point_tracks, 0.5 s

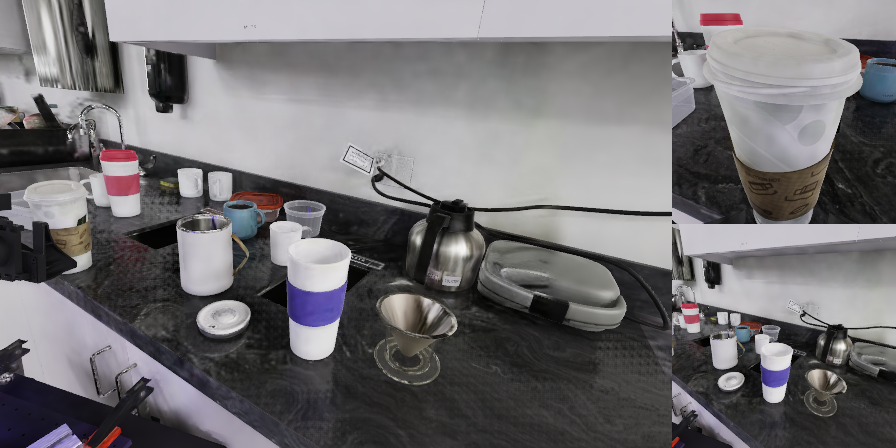R -530 72 616, 18 -15 97, 98 15 -16, 73. Camera 348, 8 -94 -34
0: (-27.1, 282.9, 0.499)
1: (32.4, 258.3, 0.623)
2: (74.2, 266.5, 0.609)

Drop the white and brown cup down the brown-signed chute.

0: (-11.7, 278.9, 0.520)
1: (41.8, 255.5, 0.643)
2: (83.5, 262.9, 0.630)
